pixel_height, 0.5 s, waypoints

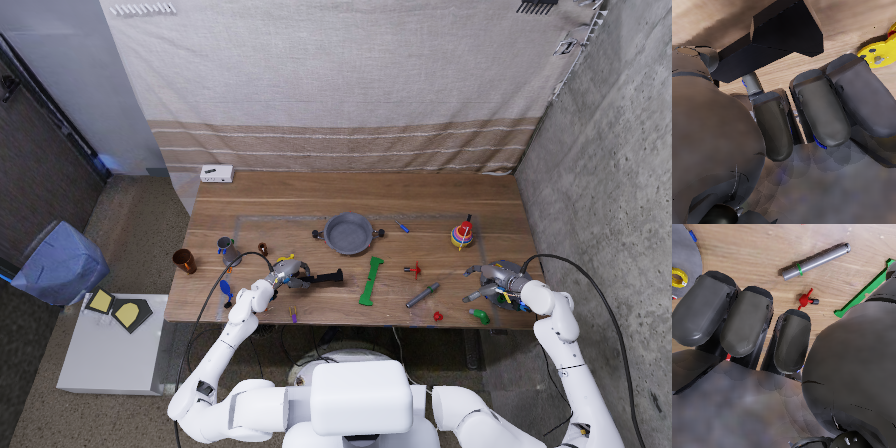R 412 1163 483, -47 87 -17, -32 -35 -88, 95, tips -63 -111 232, -68 -224 231, -22 -142 136, 2 -144 130, 17 -149 127. L -126 1334 600, 41 91 -10, -13 17 98, 23, tips -70 154 213, -71 189 216, -40 150 120, -16 154 117, 1 158 112. Camera 1402, -1 84 54, 100 2 0

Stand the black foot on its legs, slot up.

R460286221495504530450t510473501i515532503 L319275101473505469477
